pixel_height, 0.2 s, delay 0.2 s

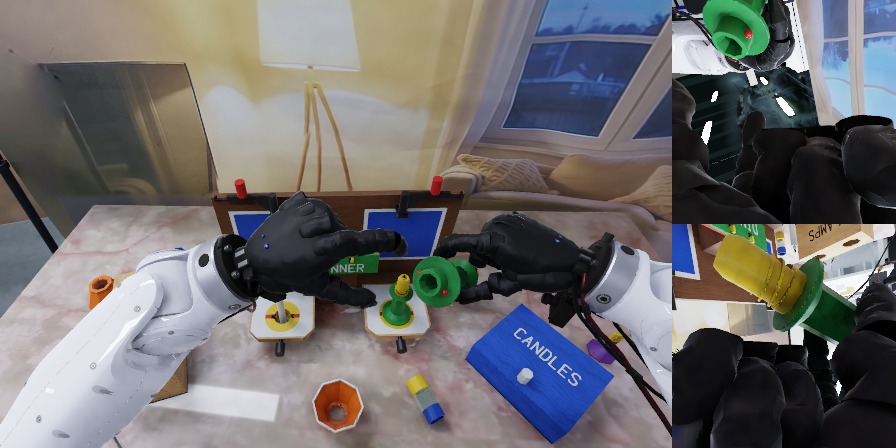R 145 369 283, -83 50 -25, 42 27 -86, 25, tips -15 -130 180, -12 -169 182, -18 -134 104, -4 -136 98, 14 -135 95. L 51 305 242, 86 35 -37, 50 -73 47, 43, tips 0 125 198, 4 181 187, 1 131 108, 14 131 99, 30 132 94. Camera 723, 0 70 71, 100 0 0

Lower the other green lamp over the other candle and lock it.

R429270353517495492475t500500500 L337251409494489516507t497497501i498502501
